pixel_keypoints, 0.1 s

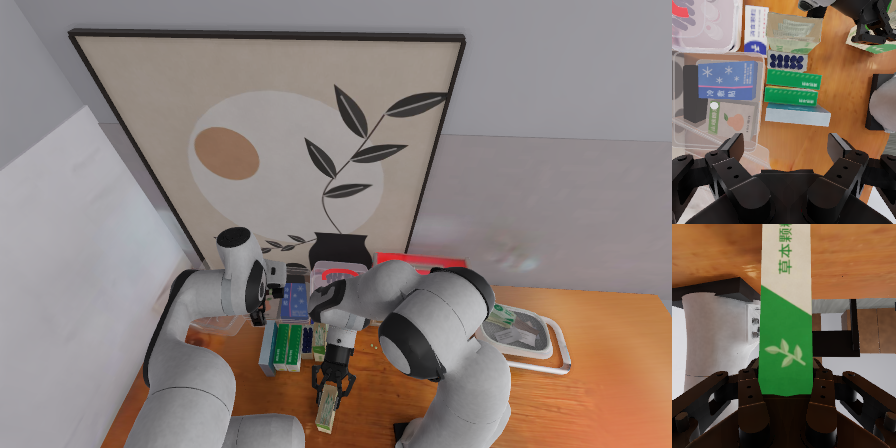R -23 513 876, -22 92 -32, 97 17 -16, 39. L -208 243 881, 2 66 75, 7 75 -66, 85. Camera 1139, -1 -65 -76

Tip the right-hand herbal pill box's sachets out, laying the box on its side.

R502692480485756485503763483
